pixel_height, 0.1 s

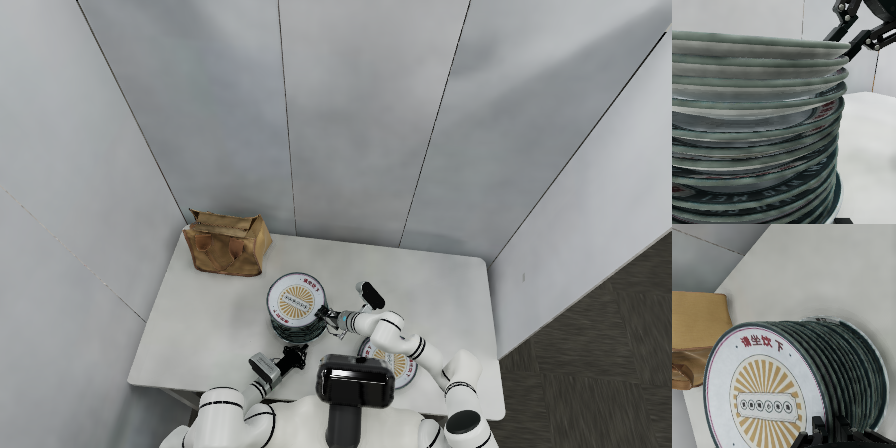R -29 1209 446, -53 76 37, 63 65 -43, 14. L -79 1353 392, 62 35 71, 76 -1 -65, 0. Camera 1387, 1 84 54, 100 -2 0

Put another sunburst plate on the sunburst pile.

R320315179501500500486 L305347035500500500500
